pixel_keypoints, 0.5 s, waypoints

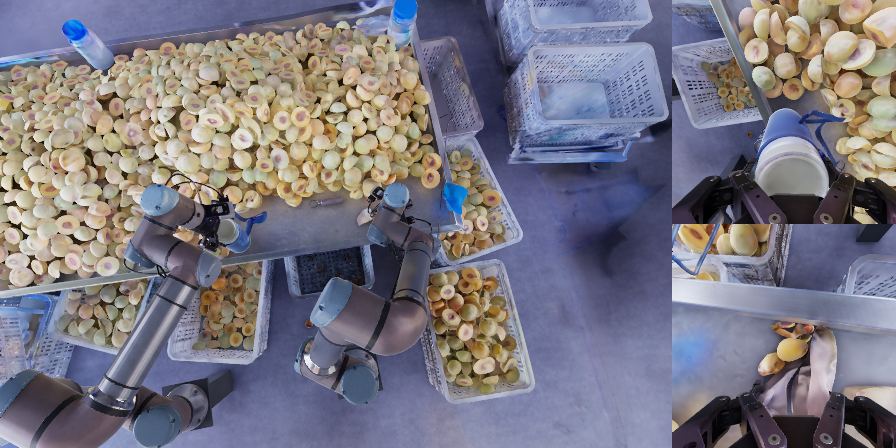R 218 -43 1378, 11 14 98, -95 31 6, 70. L -341 24 1110, 26 27 93, 22 -95 21, 83. Camera 1354, 0 -22 -98

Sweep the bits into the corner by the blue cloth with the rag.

R568474502576477503557488501 L384490510408493505402521513
